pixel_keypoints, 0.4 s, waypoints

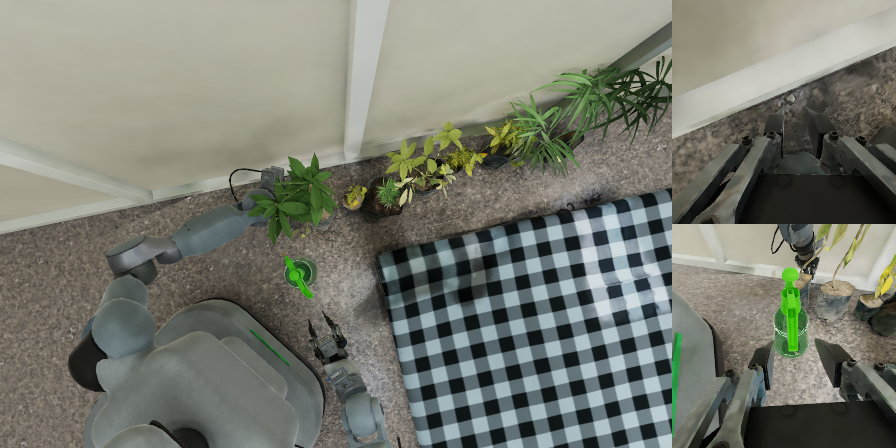R -55 272 1139, -40 -62 67, 86 -51 4, 45. L -191 -149 1408, 9 -33 94, 98 19 -3, 22. Camera 1441, -1 -9 -100

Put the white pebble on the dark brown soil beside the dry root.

R497693500471650500492631500 L440452528453436522444432521
